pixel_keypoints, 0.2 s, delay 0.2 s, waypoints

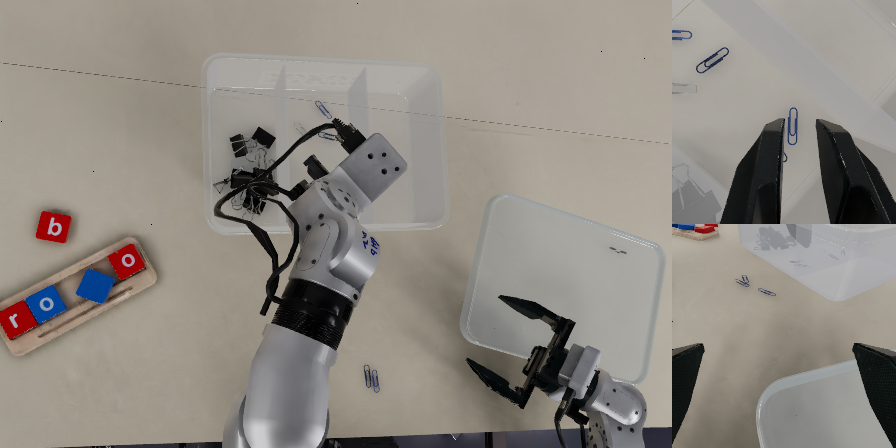R 185 129 703, -86 -51 4, 51 -83 22, 82. L 8 -36 684, 16 -22 96, 67 74 6, 17. Camera 700, 25 -11 -96

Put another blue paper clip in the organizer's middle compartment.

R742740500 L486483498513468499491433498
